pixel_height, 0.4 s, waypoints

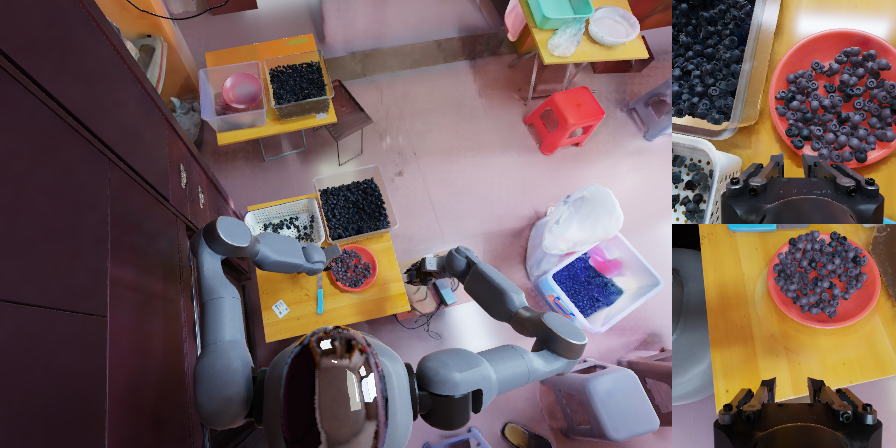R 266 1351 277, -42 91 1, 0 -1 100, 33. L -34 1374 359, 17 95 25, 39 17 -91, 21. Camera 1459, 0 94 35, 100 1 0

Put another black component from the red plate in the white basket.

R406278108500500500501 L331261064500507500499
